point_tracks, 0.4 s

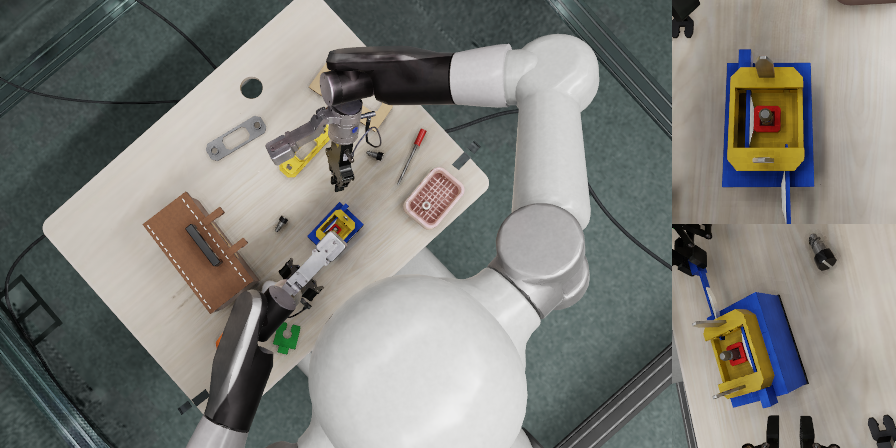R 3 -84 1326, -8 60 79, -38 -75 54, 14. L -61 104 1358, 22 -20 95, 74 67 -3, 9. Camera 1421, 0 -6 -100
0: (342.4, 140.4, 1.230)
1: (340.7, 188.4, 1.316)
2: (334.3, 176.2, 1.335)
10: (289.7, 291.2, 1.243)
11: (311.8, 278.8, 1.357)
12: (301.3, 269.3, 1.358)

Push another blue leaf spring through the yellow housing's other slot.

0: (342.4, 140.5, 1.230)
1: (340.6, 188.2, 1.317)
2: (334.4, 176.3, 1.334)
10: (298.6, 281.4, 1.244)
11: (318.4, 268.3, 1.358)
12: (311.2, 261.8, 1.359)
